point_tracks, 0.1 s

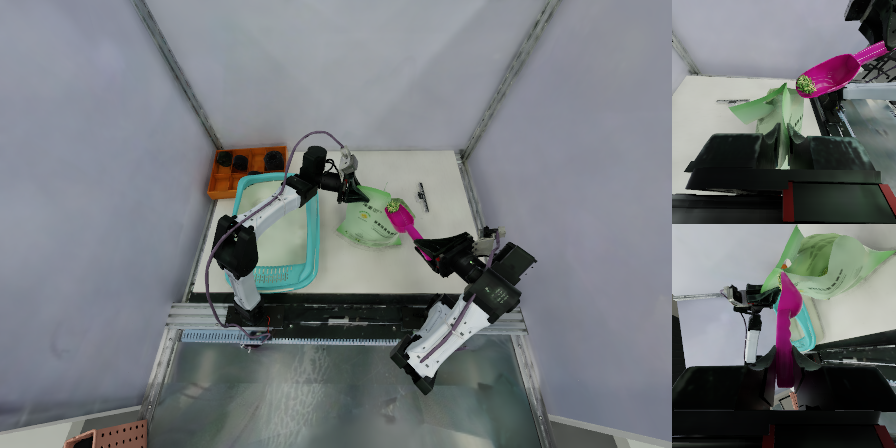R 218 54 673, -42 -53 74, 30 68 66, 20. L 95 -87 836, 98 19 2, -14 79 -59, 11. Camera 970, -3 -49 -87
0: (457.3, 277.1, 0.584)
1: (421.0, 239.9, 0.659)
2: (422.4, 249.9, 0.686)
10: (328.9, 189.5, 0.833)
11: (365.8, 200.2, 0.826)
12: (366.5, 193.1, 0.845)

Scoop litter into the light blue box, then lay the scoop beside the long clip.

0: (455.3, 271.5, 0.607)
1: (412.9, 243.4, 0.679)
2: (413.8, 247.6, 0.693)
10: (327.7, 190.0, 0.835)
11: (364.7, 199.4, 0.833)
12: (365.1, 194.6, 0.845)
